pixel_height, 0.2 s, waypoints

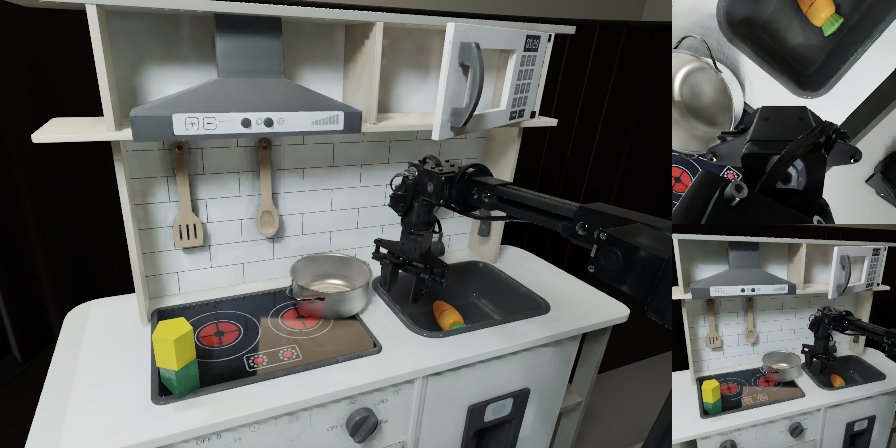R 98 284 493, -4 99 15, 85 11 -51, 33. Camera 356, 1 37 93, 100 -3 0

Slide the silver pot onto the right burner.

R376272085501509498499
